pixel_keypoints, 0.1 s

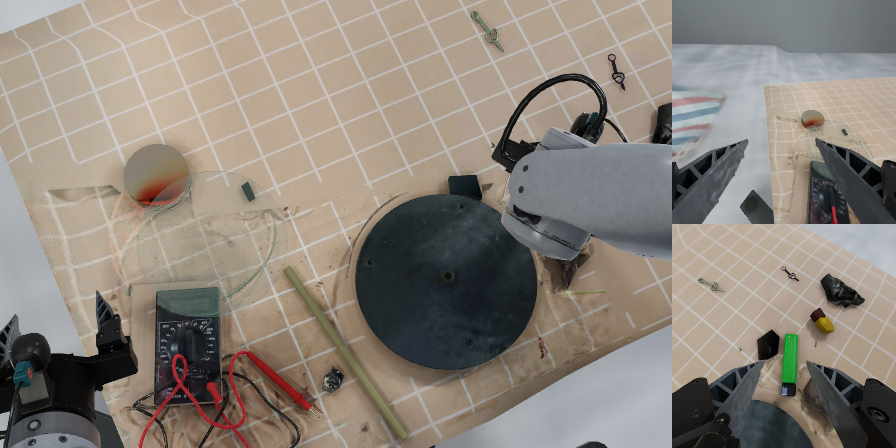R 246 -55 1038, 22 -11 97, 87 48 -14, 49. L -264 88 889, -22 -60 77, 96 -28 5, 78. Camera 1052, 0 -27 -96

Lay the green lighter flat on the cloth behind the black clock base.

R722441502691408502749456502
